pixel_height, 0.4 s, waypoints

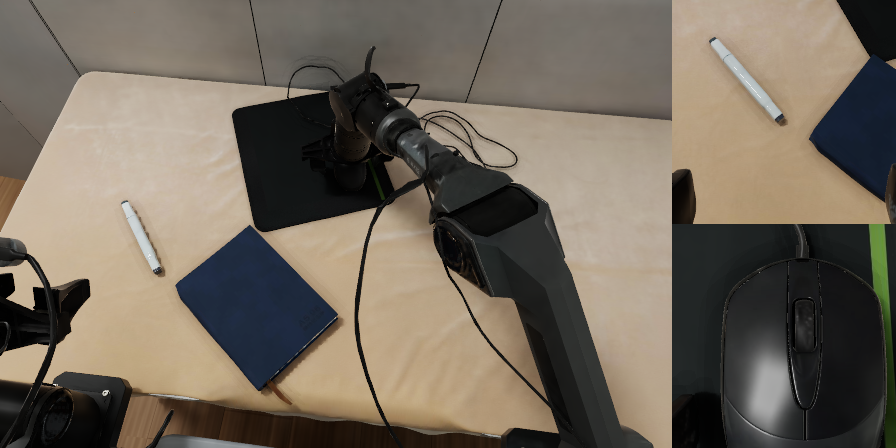R 23 671 476, -3 97 25, 99 -1 14, 87. L -308 456 164, 16 73 66, 99 -11 -12, 83. Camera 691, 0 88 47, 100 0 0

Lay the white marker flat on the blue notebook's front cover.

R354151072501500500501 L057237228476476494484
